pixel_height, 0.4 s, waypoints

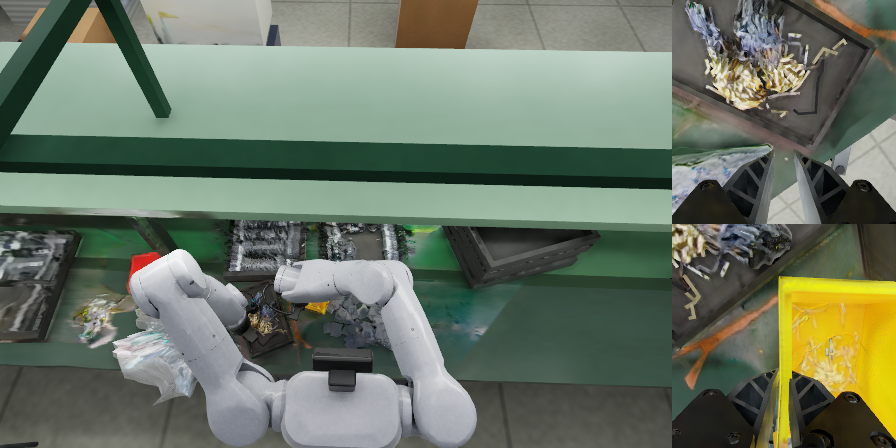R -123 1301 470, 3 99 11, 28 -11 95, 4. L -305 1277 363, -1 100 0, 75 0 -66, 15. Camera 1382, -1 86 52, 100 1 0

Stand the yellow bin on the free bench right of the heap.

R303304104501500500496 L244335104500500500501
